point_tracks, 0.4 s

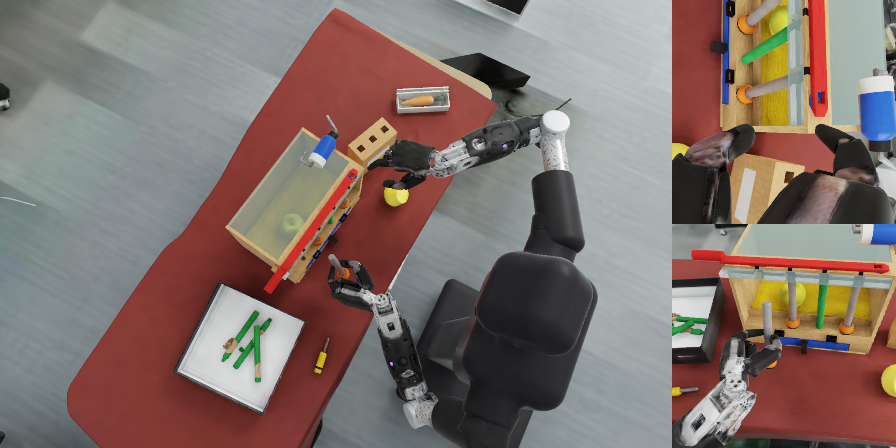R 104 -116 1224, -70 17 69, -63 -59 -50, 49, tips 19 4 142, 22 76 147, 4 36 87, -12 31 84, -31 30 83. L 3 105 1291, -53 -80 30, -84 54 -4, 14, tips 14 24 139, 12 63 144, 15 37 84, 30 31 80, 47 27 75. Camera 1409, 0 -23 -97
0: (420.2, 162.6, 1.142)
1: (387.5, 184.5, 1.242)
2: (370.6, 166.2, 1.207)
3: (0.019, 0.004, 0.142)
4: (0.022, 0.076, 0.147)
5: (0.004, 0.036, 0.087)
6: (-0.012, 0.031, 0.084)
7: (-0.031, 0.030, 0.083)
10: (362.8, 305.4, 1.255)
11: (331.4, 269.0, 1.290)
12: (342.8, 261.7, 1.292)
13: (0.014, 0.024, 0.139)
14: (0.012, 0.063, 0.144)
15: (0.015, 0.037, 0.084)
16: (0.030, 0.031, 0.080)
17: (0.047, 0.027, 0.075)

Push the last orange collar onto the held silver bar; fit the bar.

0: (406.3, 156.6, 1.162)
1: (364.0, 156.1, 1.248)
2: (355.4, 137.9, 1.184)
10: (345.0, 296.6, 1.260)
11: (310.4, 265.6, 1.299)
12: (316.2, 260.2, 1.301)
14: (0.012, 0.062, 0.144)
